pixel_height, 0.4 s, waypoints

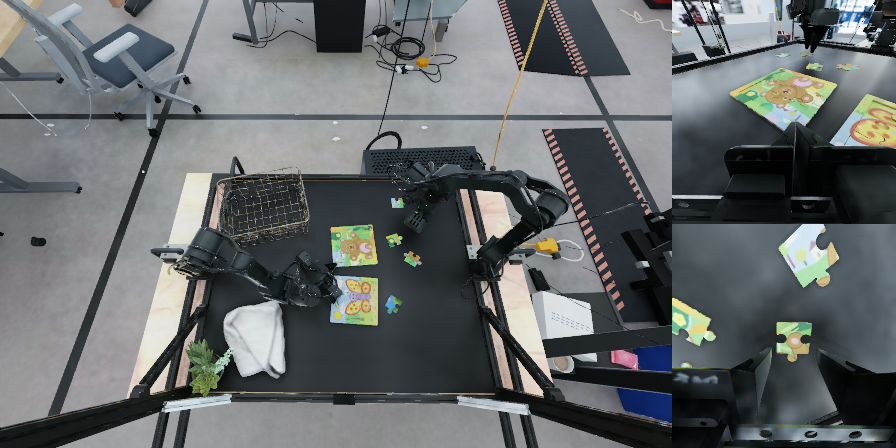R 300 886 435, 0 100 0, 62 0 79, 51. L -11 897 258, 68 39 62, 67 0 -74, 0. Camera 910, 0 91 42, 100 0 0

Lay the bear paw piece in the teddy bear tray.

R420218013500499500499 L334266013500500500500
